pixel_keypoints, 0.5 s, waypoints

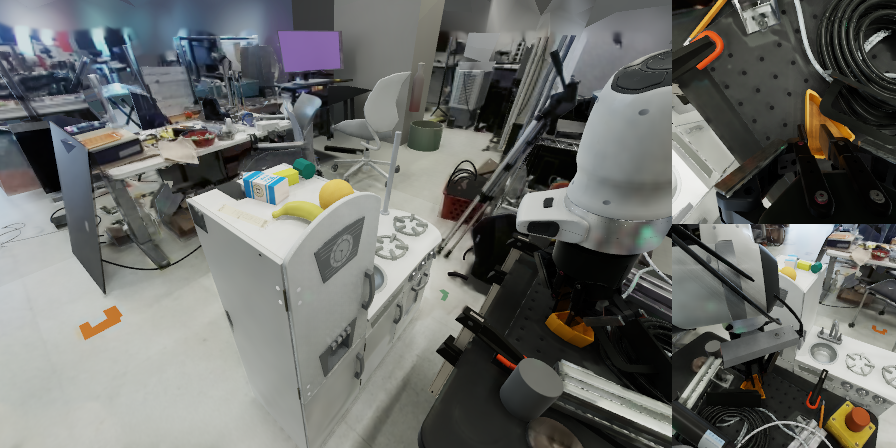R 357 138 419, 26 77 58, 18 55 -81, 21. Camera 373, 1 -82 -57

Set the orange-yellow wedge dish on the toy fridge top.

R747551517721623495732639535
